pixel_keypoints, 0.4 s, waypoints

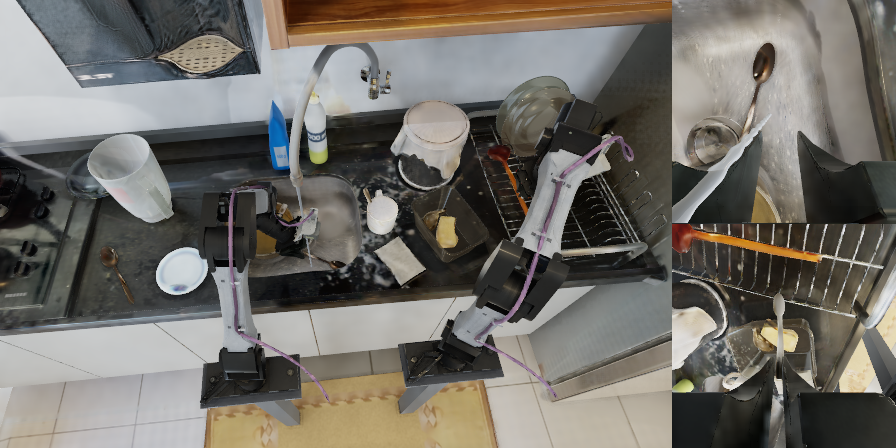R 415 -72 882, 31 18 93, 29 92 -27, 7. L -93 75 1138, 71 45 55, -13 84 -52, 33. Camera 983, -2 -52 -85

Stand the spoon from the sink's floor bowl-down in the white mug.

R695428500685445499688457501 L458503602478550593487526592
